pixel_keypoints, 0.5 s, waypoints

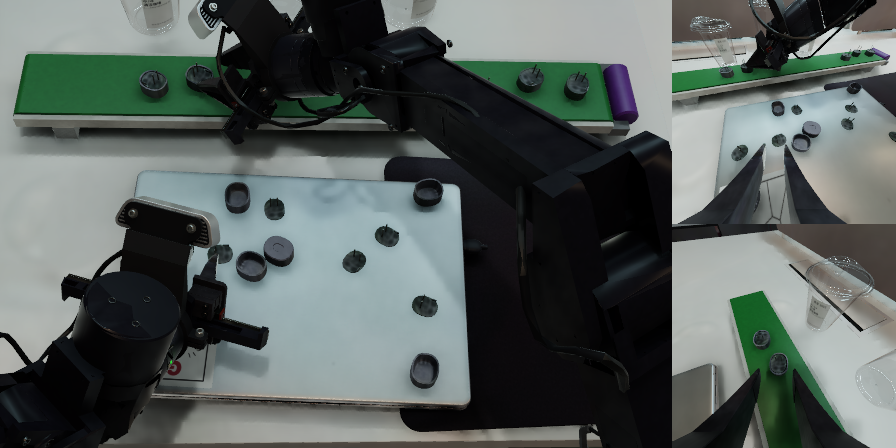R -118 -150 825, -79 -6 61, 42 -78 46, 38. L -119 33 722, 24 -49 84, 96 25 -13, 22. Camera 724, 5 -48 -87

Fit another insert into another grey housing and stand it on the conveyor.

R544369454429457434435378438 L304683500390567500340546500
